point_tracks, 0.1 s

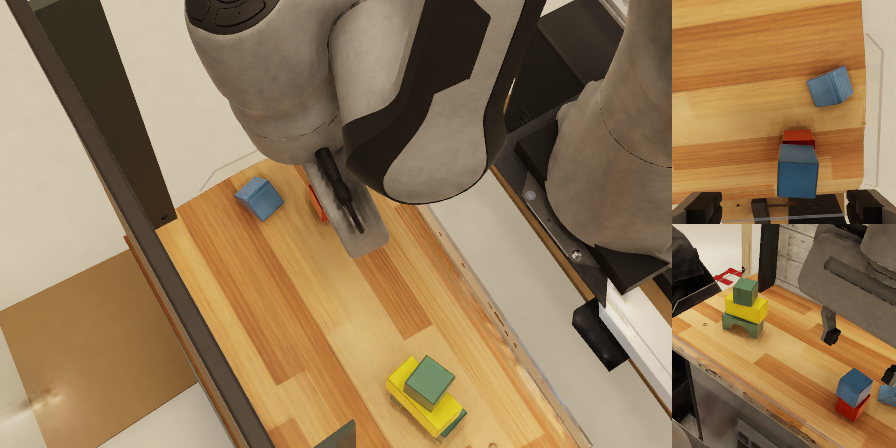R -4 -45 850, 20 35 91, -40 -82 41, 70. Camera 851, 0 -41 -91
0: (299.2, 107.2, 0.740)
1: (353.3, 213.8, 0.832)
2: (311.4, 130.7, 0.868)

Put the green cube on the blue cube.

0: (300.4, 134.2, 0.655)
1: (383.5, 248.5, 0.740)
2: (310.0, 163.8, 0.784)
